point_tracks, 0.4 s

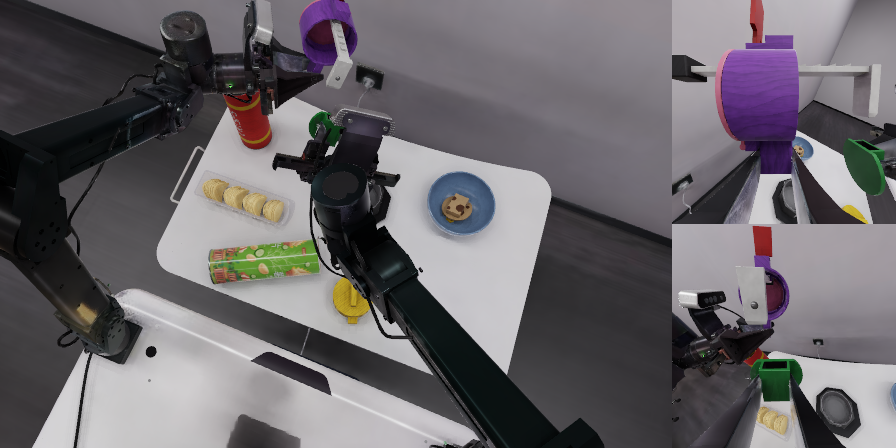R -6 -129 662, -12 -80 59, 93 12 36, 29. L -34 -234 708, 99 -9 12, 14 83 -53, 31. Camera 912, 0 -30 -95
0: (342.6, 197.5, 0.591)
1: (315.1, 129.6, 0.653)
2: (347.4, 136.3, 0.670)
10: (233.0, 74.0, 0.693)
11: (315.4, 81.1, 0.694)
12: (311.5, 58.9, 0.721)

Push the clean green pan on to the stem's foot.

0: (337.8, 181.8, 0.587)
1: (318.6, 112.7, 0.647)
2: (331.9, 115.3, 0.654)
10: (233.0, 73.8, 0.693)
11: (314.1, 74.1, 0.702)
12: (312.6, 65.4, 0.713)
